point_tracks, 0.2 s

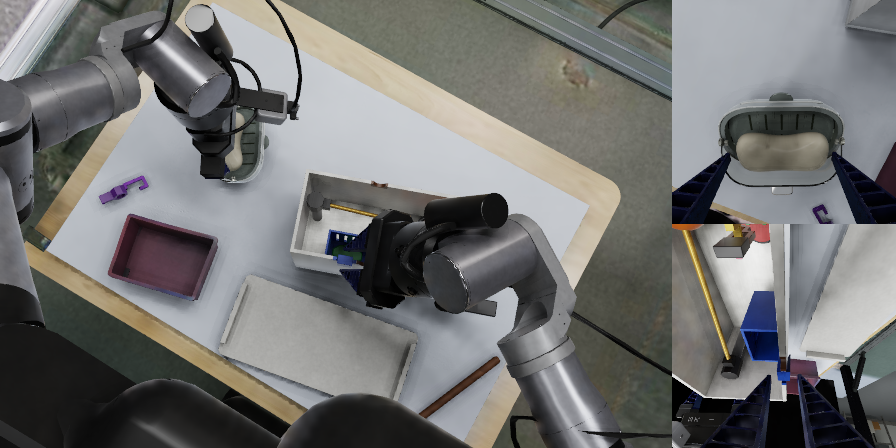R 17 50 978, -43 5 90, -18 98 -14, 28. L -166 -134 1107, 12 20 97, -2 98 -20, 103. Camera 1125, 0 -20 -98
0: (392.8, 260.6, 0.870)
1: (351.8, 243.3, 0.981)
2: (345.7, 278.3, 0.975)
10: (205.0, 109.4, 0.990)
11: (226.3, 175.4, 1.095)
12: (230.6, 99.1, 1.119)

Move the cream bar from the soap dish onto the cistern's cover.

0: (391.1, 260.6, 0.876)
1: (351.0, 243.0, 0.988)
2: (344.8, 278.6, 0.982)
10: (204.9, 111.0, 0.995)
11: (225.9, 176.8, 1.100)
12: (230.2, 100.6, 1.124)
